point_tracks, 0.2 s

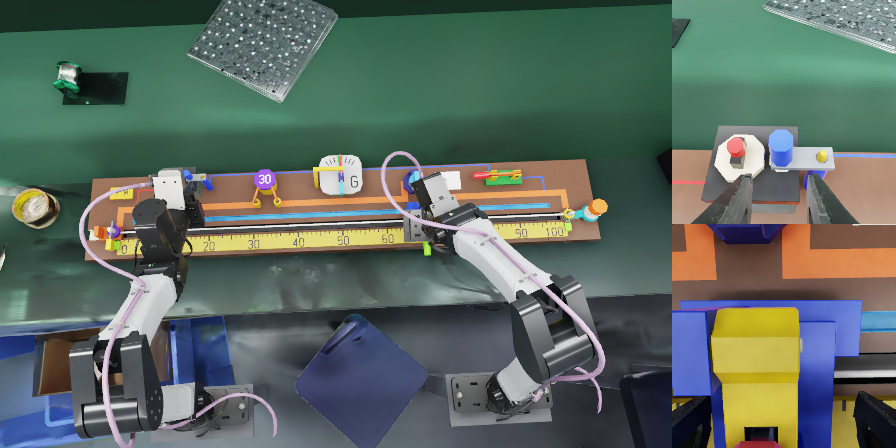R 202 1 1068, 0 -1 100, 100 -4 0, 69. L -318 -76 1007, -4 -71 70, 100 -4 1, 25. Camera 1084, 0 -27 -96
0: (439.1, 225.5, 0.948)
1: (407.1, 225.4, 1.067)
2: (447.5, 223.9, 1.068)
10: (171.9, 228.9, 0.923)
11: (194.3, 187.0, 1.007)
12: (172.7, 187.9, 1.007)

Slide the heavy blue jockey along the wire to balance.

0: (438.9, 225.6, 0.948)
1: (407.0, 225.4, 1.068)
2: (447.6, 223.9, 1.068)
10: (171.9, 228.9, 0.923)
11: (194.2, 186.9, 1.007)
12: (172.7, 187.8, 1.007)
